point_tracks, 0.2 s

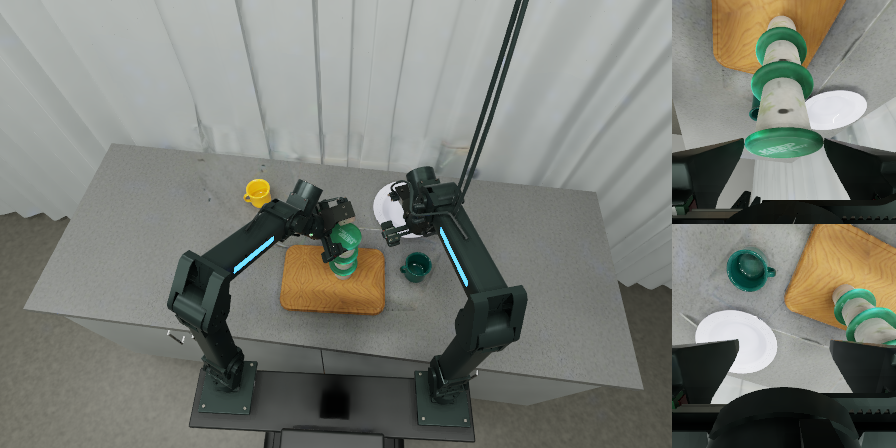R 183 25 998, -8 30 95, -95 27 -17, 85. L 8 32 1032, 58 24 78, -27 -84 47, 83. Camera 1169, 0 -50 -87
0: (423.2, 219.0, 0.884)
1: (428.2, 228.2, 1.007)
2: (389.8, 239.7, 0.989)
10: (309.7, 225.3, 0.939)
11: (333.7, 219.8, 1.056)
12: (344.6, 253.7, 1.008)

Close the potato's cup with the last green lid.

0: (423.2, 219.1, 0.884)
1: (428.4, 228.2, 1.007)
2: (389.6, 239.8, 0.989)
10: (309.3, 225.4, 0.940)
11: (333.2, 219.7, 1.058)
12: (344.5, 254.7, 1.008)
